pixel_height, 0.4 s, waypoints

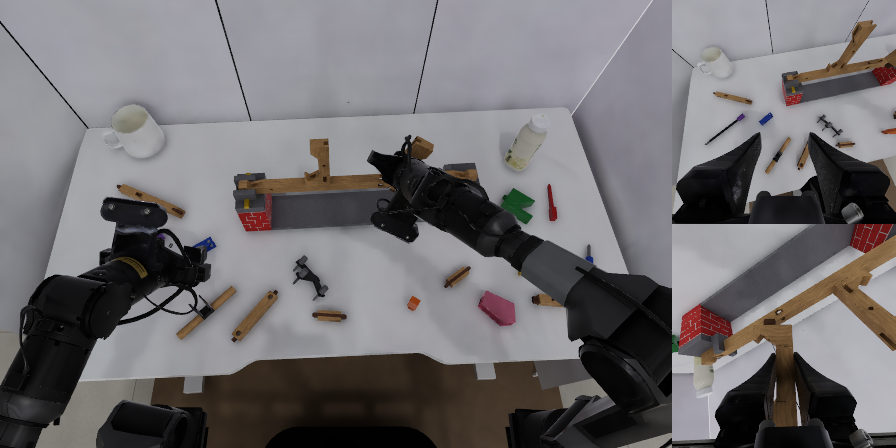R 100 625 414, -9 72 69, -88 -38 28, 20. L -241 582 246, 10 79 61, 99 0 -17, 59. Camera 834, -2 90 44, 100 2 0

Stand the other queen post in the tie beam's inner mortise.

R400160207512478470480 L180251252500500500501
